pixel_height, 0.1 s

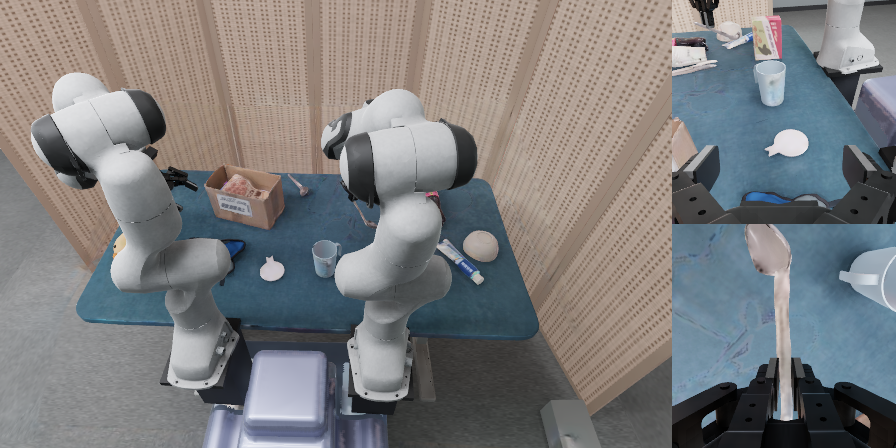R 57 854 945, -16 99 1, -78 -12 -61, 9. L -443 804 876, 86 45 -22, -25 0 -97, 85. Camera 1066, 0 72 69, 100 0 0

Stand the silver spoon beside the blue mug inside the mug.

R352192245517470516491 L188198262500500500501
